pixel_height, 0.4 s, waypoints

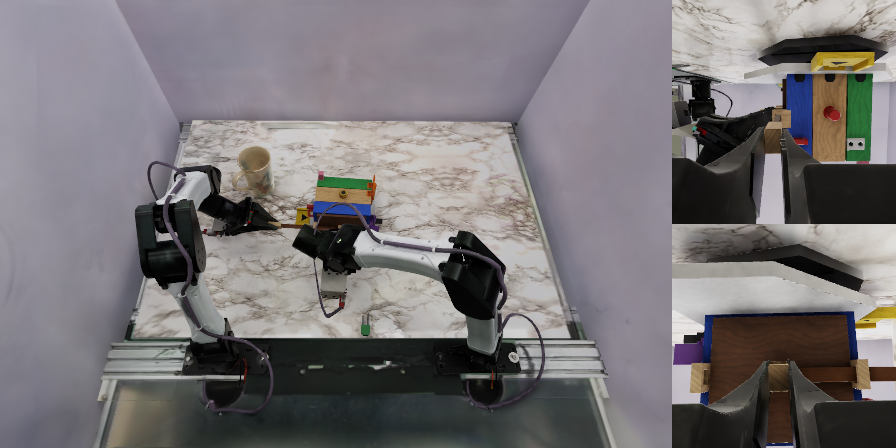R 18 856 448, 3 86 51, -100 0 7, 14. L -162 850 480, 69 72 -4, 6 0 100, 12. Camera 951, 1 87 50, 100 -1 0

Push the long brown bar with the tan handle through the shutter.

R341237095500500500486 L280225100498499498488
